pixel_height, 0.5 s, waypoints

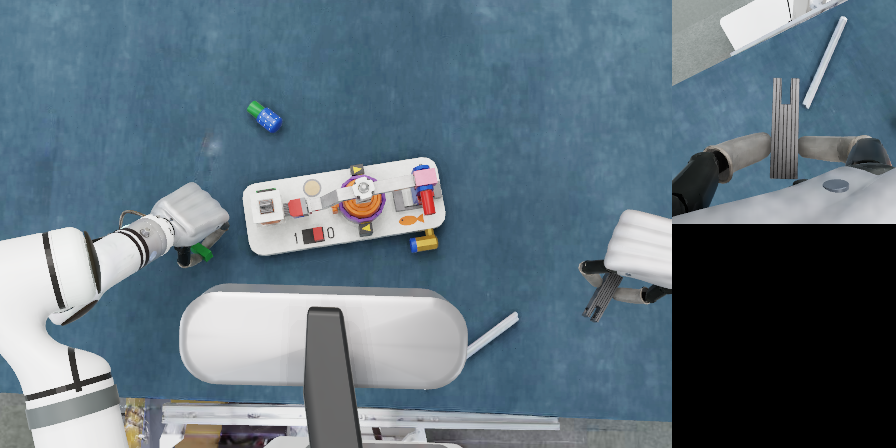R 348 902 55, -26 86 -43, -86 -1 50, 17, tips -1 96 121, -16 112 149, -14 79 81, -30 80 71, -46 83 61. L -207 1078 123, 8 87 -49, 55 37 74, 13, tips -2 94 119, 21 109 144, 18 80 82, 34 81 71, 54 79 71. Camera 1120, 0 99 15, 100 0 0

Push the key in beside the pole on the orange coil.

R607289218500500500483t500500500i500500500l500500500 L206260046475466507487t500500500
